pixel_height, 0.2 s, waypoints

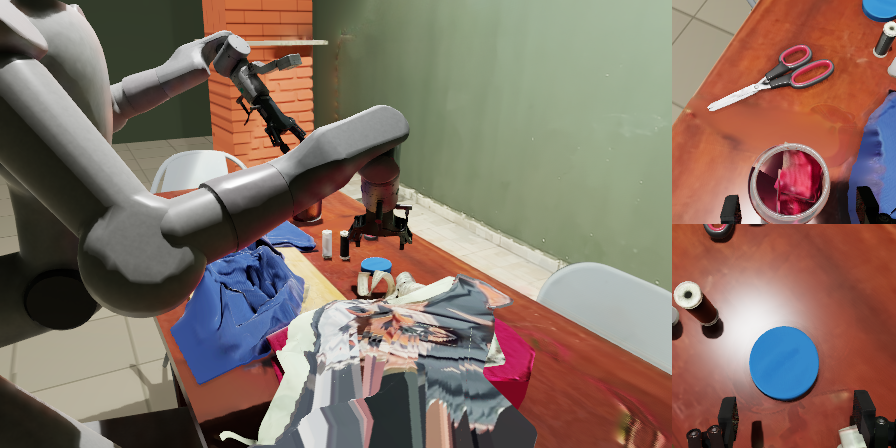R 81 360 860, 7 79 61, 99 1 -13, 70. L -95 257 1188, 60 72 -36, -52 0 -86, 70. Camera 438, 0 36 93, 100 -1 0

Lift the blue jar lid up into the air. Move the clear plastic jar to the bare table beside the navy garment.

R381241078499500500500 L294145180500500500500
